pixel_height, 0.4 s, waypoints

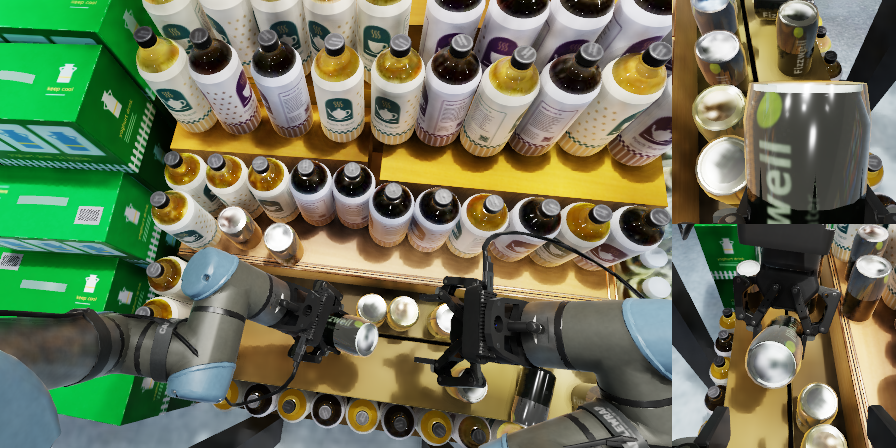R 81 628 45, -69 72 10, 15 0 99, 88. L -51 759 46, 56 80 -23, -33 -4 -94, 63. Camera 950, -7 94 33, 100 8 0

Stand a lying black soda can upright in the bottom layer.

R421328327501498502500 L369327236500477484460
